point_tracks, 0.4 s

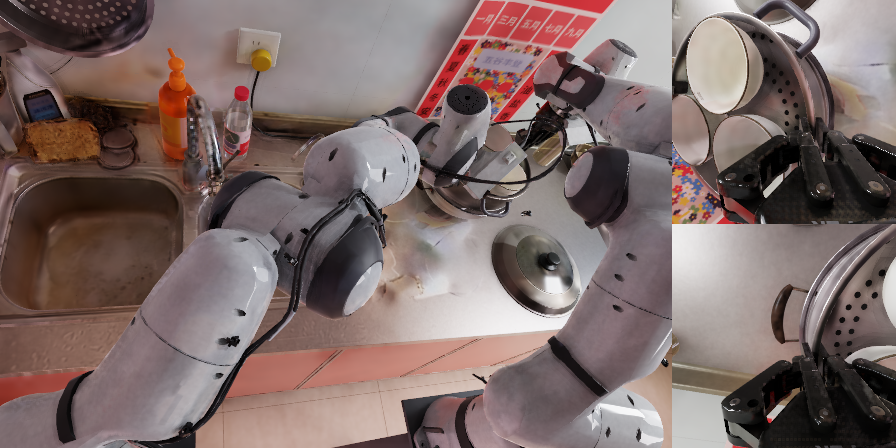R 500 -201 1168, -29 49 83, -88 20 -43, 11. L 296 -110 1038, 21 30 93, -73 68 -6, 12. Camera 1051, 27 -49 -83
0: (549.0, 120.8, 1.069)
1: (522.3, 150.1, 1.175)
2: (514.5, 151.5, 1.162)
10: (460.4, 156.9, 0.926)
11: (452.9, 183.5, 1.037)
12: (462.2, 174.6, 1.039)

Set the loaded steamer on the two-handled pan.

0: (549.5, 120.7, 1.069)
1: (524.5, 149.7, 1.178)
2: (512.8, 151.8, 1.158)
10: (461.2, 156.2, 0.925)
11: (450.0, 186.0, 1.035)
12: (465.8, 171.1, 1.038)
